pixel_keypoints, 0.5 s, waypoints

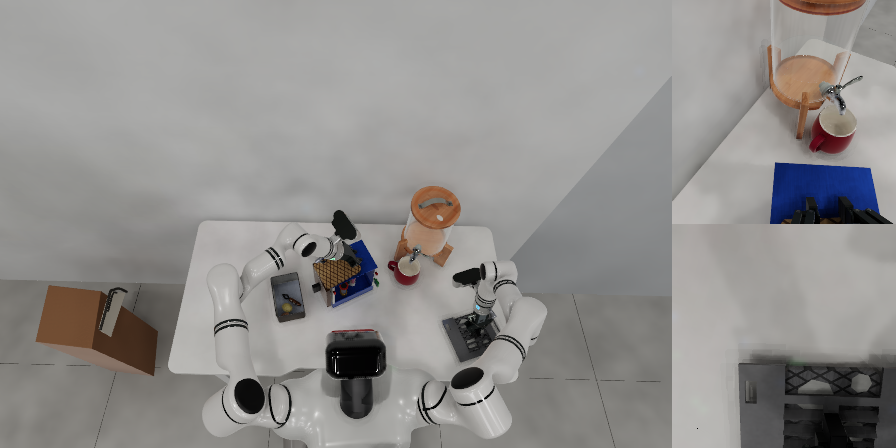R 468 360 1362, 8 70 71, 95 -26 15, 14. L 63 103 1296, 47 19 86, 50 75 -44, 25. Camera 1396, 0 -50 -87

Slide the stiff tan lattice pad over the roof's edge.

R644630500636661501641658499 L497545498519562497510542500
